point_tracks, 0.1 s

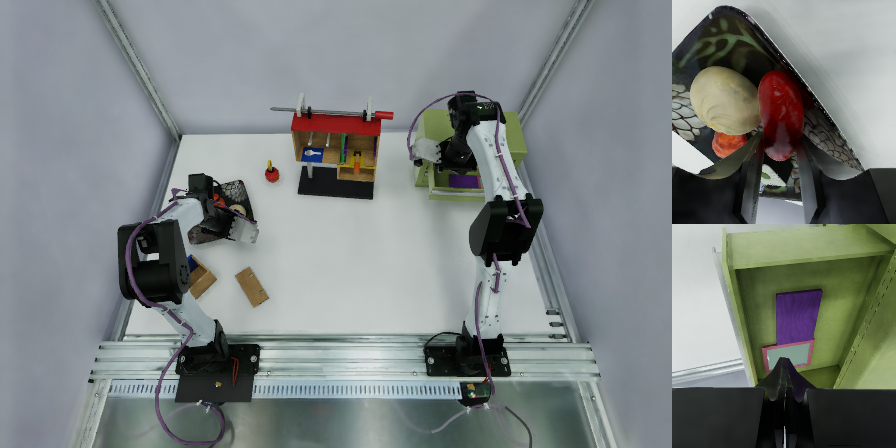R 333 -139 974, 3 33 94, 6 -94 33, 0. L -332 0 1076, 18 19 96, -28 95 -14, 27. Camera 951, -1 -51 -86
0: (475.5, 148.5, 0.861)
1: (460.6, 175.4, 0.971)
2: (460.2, 168.7, 0.978)
10: (201.5, 215.3, 0.960)
11: (220.8, 231.7, 1.072)
12: (226.0, 216.5, 1.079)

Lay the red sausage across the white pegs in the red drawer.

0: (475.5, 148.5, 0.861)
1: (460.6, 175.5, 0.971)
2: (460.2, 168.6, 0.978)
10: (197.5, 209.6, 0.935)
11: (219.2, 221.3, 1.051)
12: (221.4, 214.7, 1.053)
